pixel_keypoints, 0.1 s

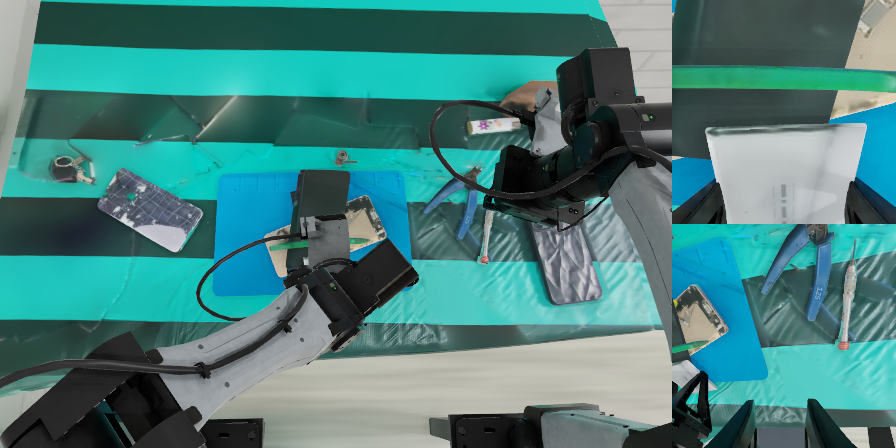R 199 -27 684, -27 17 95, 94 26 22, 25. L -13 79 801, -7 -12 99, 99 -11 6, 58. Camera 814, 0 -31 -95

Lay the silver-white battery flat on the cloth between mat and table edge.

R728431500645459499681475501 L497616486504581487479586490
